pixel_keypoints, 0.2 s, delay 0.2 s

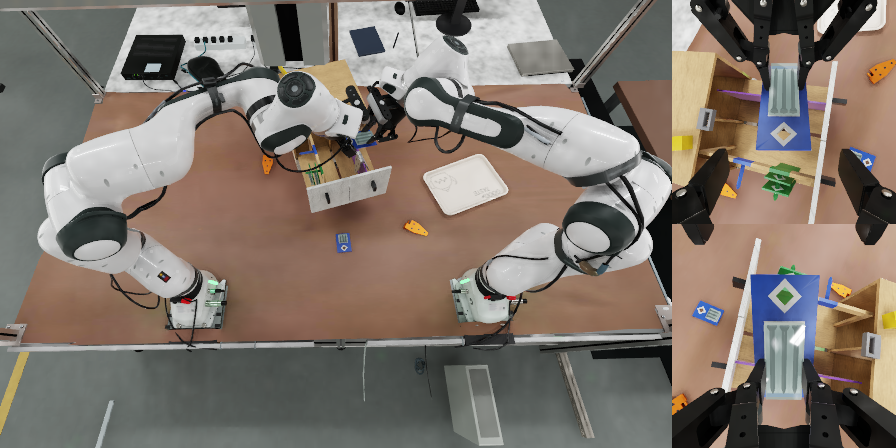R 100 -274 985, -47 35 81, -44 -89 13, 34. L 28 -249 916, 29 0 96, 43 89 -13, 88. Camera 1192, -2 -41 -91

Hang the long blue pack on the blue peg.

R556333501534373503531365499 L500356522520397520504350520
